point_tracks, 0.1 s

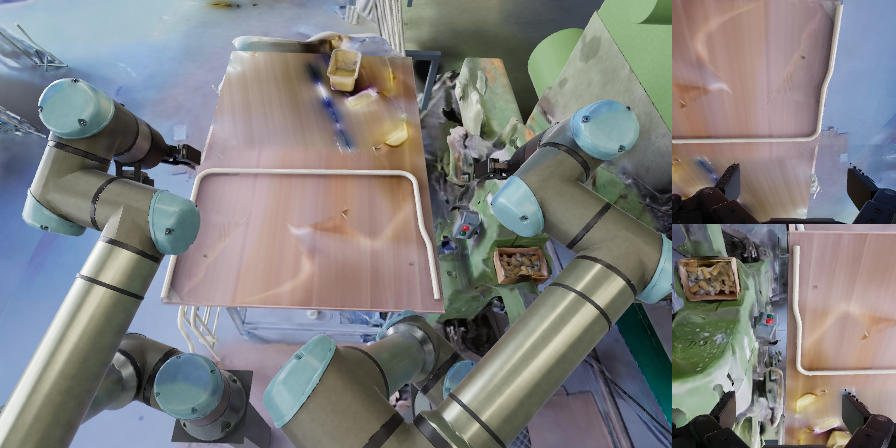R 340 -93 820, -1 9 100, -100 -4 -1, 88. L -332 -123 811, -2 7 100, -100 -3 -1, 88. Camera 1084, 2 -56 -83
0: (532.4, 164.4, 0.700)
1: (529.5, 179.2, 0.820)
2: (476.7, 177.3, 0.819)
10: (143.6, 147.6, 0.692)
11: (144.1, 162.0, 0.810)
12: (197.8, 163.9, 0.812)

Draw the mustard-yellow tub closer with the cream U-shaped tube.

10: (145.5, 146.8, 0.697)
11: (145.8, 161.2, 0.816)
12: (199.1, 163.1, 0.818)
